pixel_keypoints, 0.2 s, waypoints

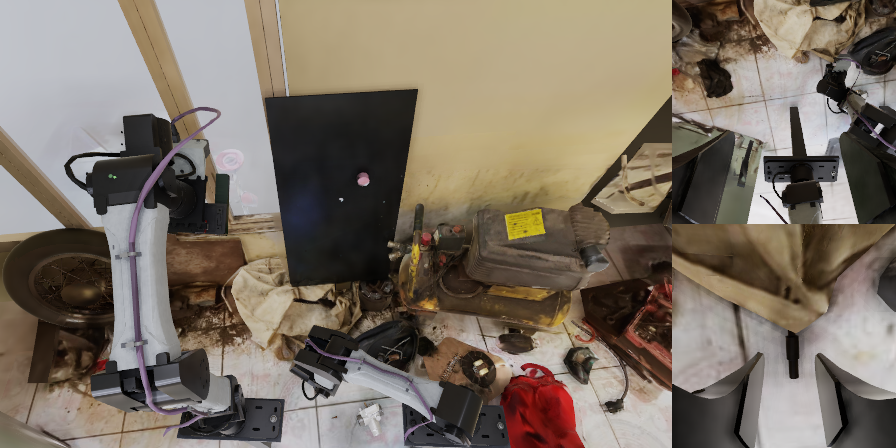R -36 466 1304, 0 -9 100, 100 -1 0, 42. L -248 6 718, 2 9 100, 100 4 -3, 87. Camera 1379, 0 -56 -83

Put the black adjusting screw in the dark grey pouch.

R489738507481711507499712507 L335495500393507500335503500
